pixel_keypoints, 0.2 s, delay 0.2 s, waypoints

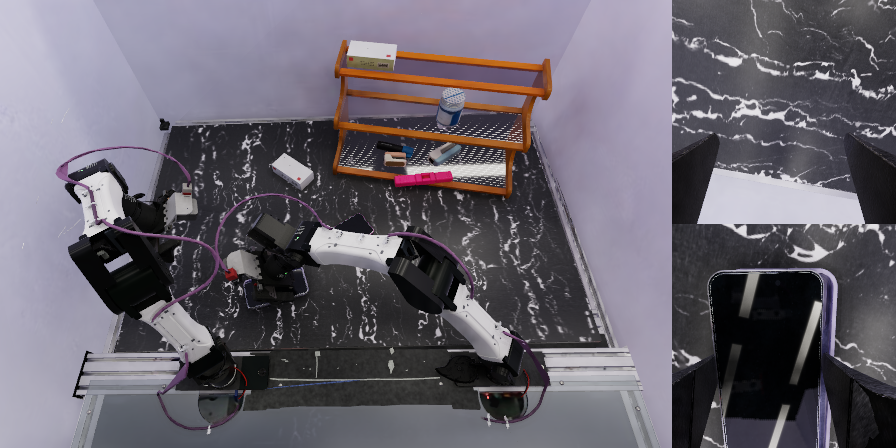R -158 157 979, -57 57 60, -27 -81 52, 74. L -391 41 960, 45 36 82, 26 82 -51, 91. Camera 940, -4 -50 -86

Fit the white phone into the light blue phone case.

R464545422442611432434563429 L292498501338558499335495502
